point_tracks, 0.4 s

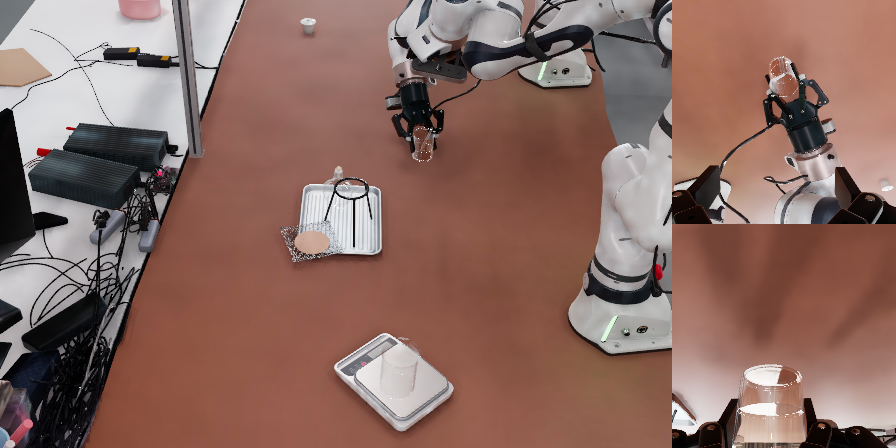R 230 -202 2115, 15 97 -18, 98 -12 17, 53. L 238 -358 1871, 2 27 96, -97 -23 8, 90. Camera 1258, 2 -76 -64
0: (415.7, 103.7, 2.136)
1: (410.0, 148.5, 2.109)
2: (436.7, 145.5, 2.121)
10: (444.0, 45.1, 1.755)
11: (415.2, 65.1, 1.875)
12: (461.5, 75.1, 1.866)

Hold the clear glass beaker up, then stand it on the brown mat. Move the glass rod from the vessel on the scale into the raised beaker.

0: (413.6, 110.7, 2.146)
1: (414.6, 154.7, 2.123)
2: (426.5, 153.5, 2.129)
10: (446.9, 45.3, 1.752)
11: (418.2, 64.5, 1.873)
12: (464.4, 75.1, 1.863)
